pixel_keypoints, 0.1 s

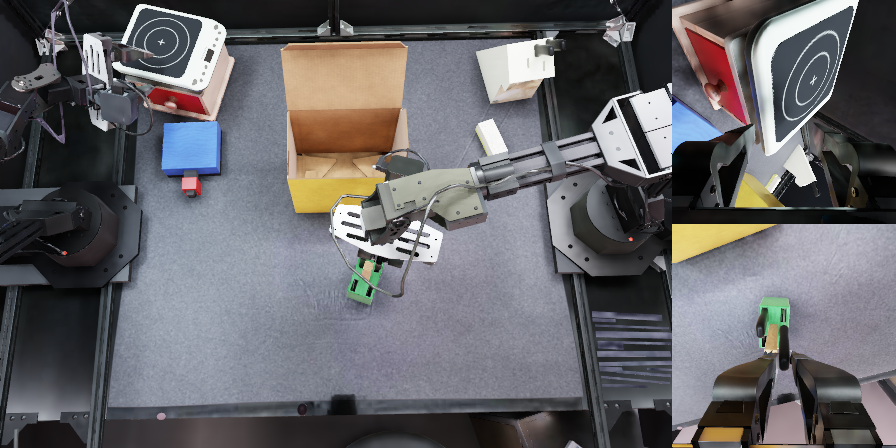R 69 50 856, 2 32 95, 96 27 -11, 9. L -327 -268 969, 61 -35 71, 16 -82 -54, 52. Camera 1010, -1 -29 -96

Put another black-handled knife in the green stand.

R549512513537544510550549511 L252290500314240498315304501
